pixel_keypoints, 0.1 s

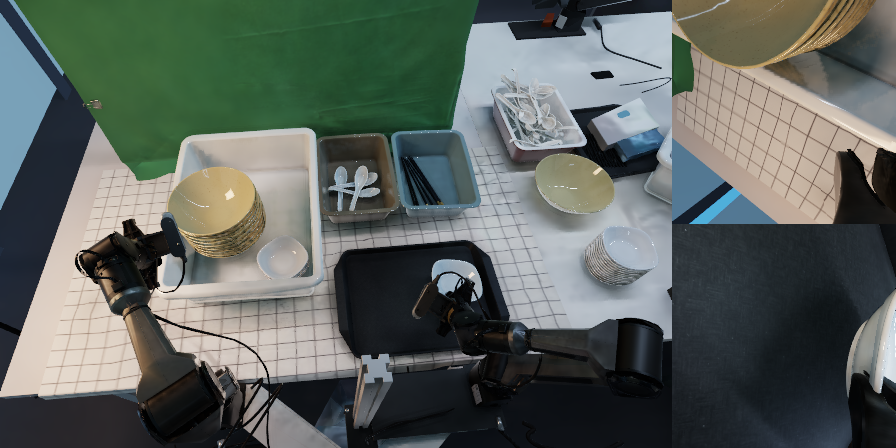R 279 183 965, 10 -12 99, 44 -89 -15, 3. L -393 62 840, -14 5 99, 35 94 0, 16. Camera 990, -2 -54 -84

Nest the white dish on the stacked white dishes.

R626629478617608479619599480 L298545500323557500316529500
